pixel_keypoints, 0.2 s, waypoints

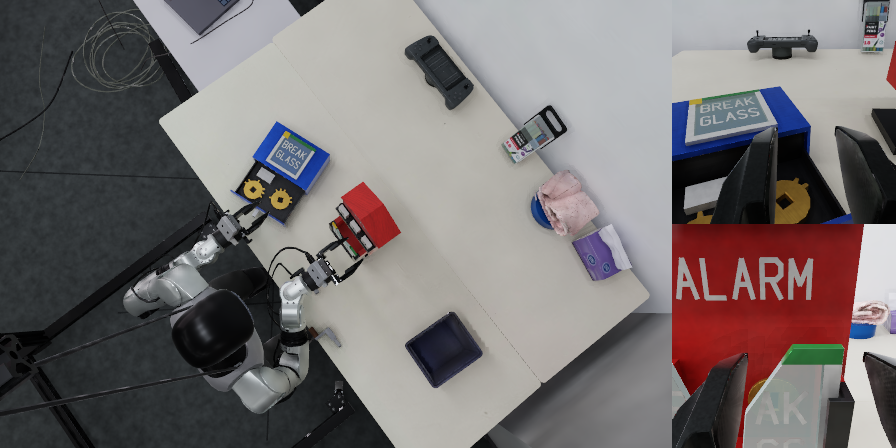R 38 64 1329, 81 -59 -5, 58 81 -13, 55. L -183 -34 1383, 79 -60 11, 61 79 -11, 27. Camera 1504, 0 -15 -99

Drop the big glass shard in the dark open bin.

R475585500511530498521551501 L386523500432492500419466500
